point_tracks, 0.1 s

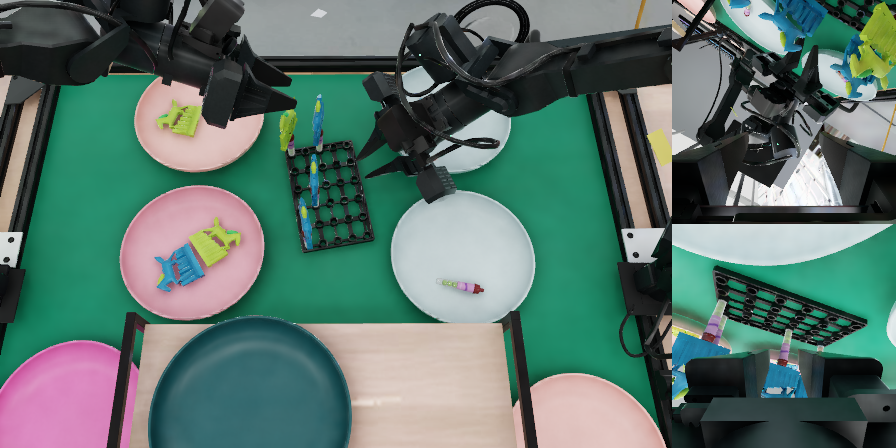R 45 -82 774, -73 46 51, 45 88 -15, 24. L -62 -157 658, 92 23 33, -15 -56 81, 67. Camera 749, 0 -39 -92
0: (439.6, 117.3, 0.713)
1: (361.4, 151.3, 0.778)
2: (375.8, 178.8, 0.771)
10: (181.9, 57.9, 0.618)
11: (281.5, 78.7, 0.693)
12: (286.7, 105.9, 0.622)

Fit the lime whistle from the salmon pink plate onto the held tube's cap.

0: (442.0, 111.6, 0.710)
1: (365.6, 147.4, 0.779)
2: (381.6, 174.4, 0.775)
10: (176.2, 57.6, 0.621)
11: (270.7, 83.5, 0.706)
12: (282.8, 102.0, 0.631)
